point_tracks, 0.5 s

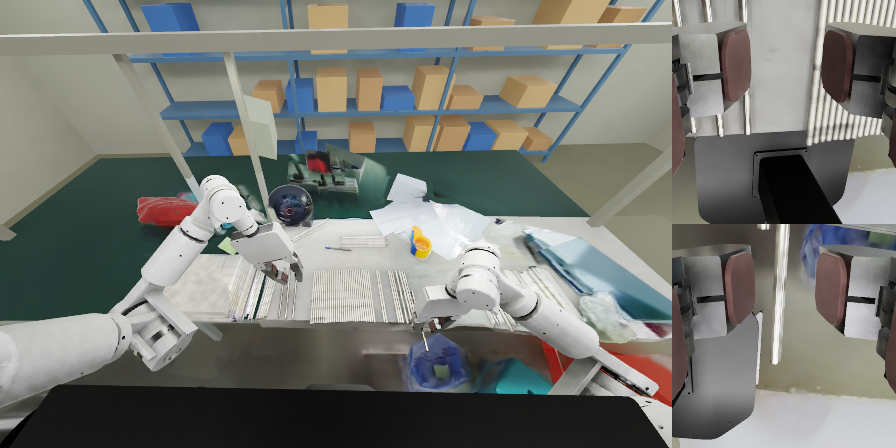R 319 374 818, 1 69 72, 100 -3 2, 44. L -164 207 864, 27 65 71, 96 -20 -18, 50. Base. Camera 886, -1 -69 -73
0: (435.4, 315.1, 0.731)
1: (416.4, 329.0, 0.817)
2: (434.1, 328.3, 0.818)
10: (278.3, 261.6, 0.779)
11: (301.2, 277.2, 0.858)
12: (284.1, 280.1, 0.870)
base: (0.000, 0.000, 0.000)

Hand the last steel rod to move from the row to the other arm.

0: (435.4, 315.2, 0.731)
1: (416.1, 329.0, 0.817)
2: (434.4, 328.3, 0.818)
10: (278.3, 261.5, 0.779)
11: (300.7, 277.3, 0.858)
12: (284.5, 280.0, 0.870)
